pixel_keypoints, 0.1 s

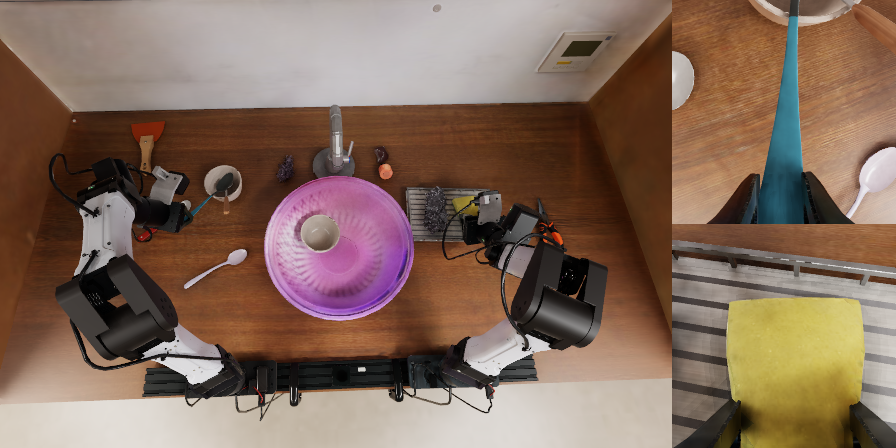R 360 -20 967, -13 -43 90, 99 -14 8, 44. L -360 -15 860, 24 8 97, 95 19 -25, 21. Camera 915, 1 -36 -93

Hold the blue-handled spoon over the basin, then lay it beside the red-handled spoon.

R659516487626488488645483487 L310478483353489487343486484
